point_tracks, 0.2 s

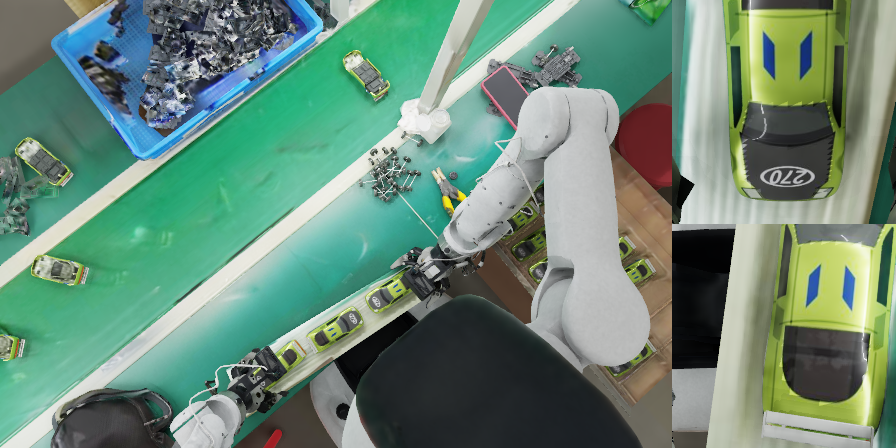R 173 149 1138, -53 64 56, -63 -74 25, 115. L -154 341 1104, 38 -18 91, 65 75 -12, 102. Camera 1168, 0 -16 -99
0: (442.4, 256.7, 1.071)
1: (428.7, 309.8, 1.121)
2: (390.4, 265.6, 1.155)
10: (239.2, 400.0, 0.995)
11: (285.7, 394.2, 1.097)
12: (252.0, 352.3, 1.112)

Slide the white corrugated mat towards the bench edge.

0: (444.9, 258.0, 1.073)
1: (432.1, 310.7, 1.123)
2: (394.3, 268.2, 1.159)
10: (239.2, 399.9, 0.996)
11: (279.7, 386.7, 1.099)
12: (257.8, 359.5, 1.109)
